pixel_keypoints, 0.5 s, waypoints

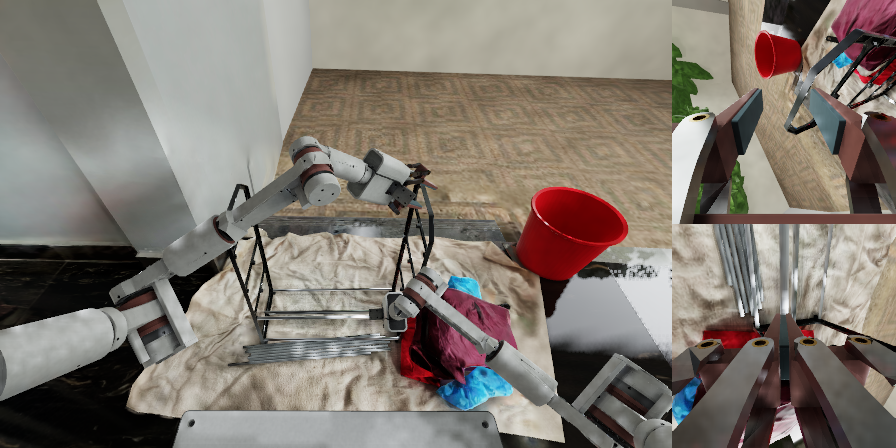R 140 261 901, 2 33 94, -3 -94 33, 0. L 184 -61 674, 72 13 68, -51 76 39, 43. Base. Camera 1029, 0 -71 -71

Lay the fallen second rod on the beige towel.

R555633500550643500549632500 L552438500577476502597437498 B516499500
